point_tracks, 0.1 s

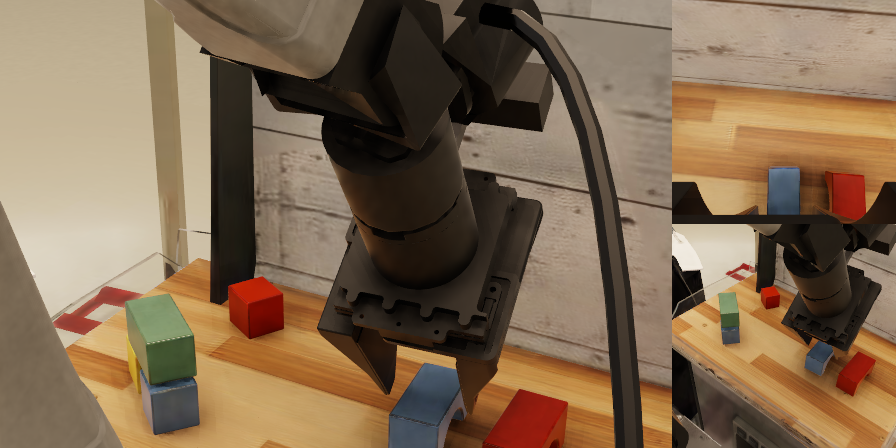R 52 92 623, 23 52 82, 92 16 -36, 47. Camera 390, 0 -91 -42
0: (385.9, 286.7, 0.524)
1: (372.3, 373.9, 0.635)
2: (484.9, 399.9, 0.611)

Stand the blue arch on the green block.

0: (387.1, 299.5, 0.533)
1: (370.7, 385.0, 0.643)
2: (483.1, 412.1, 0.619)
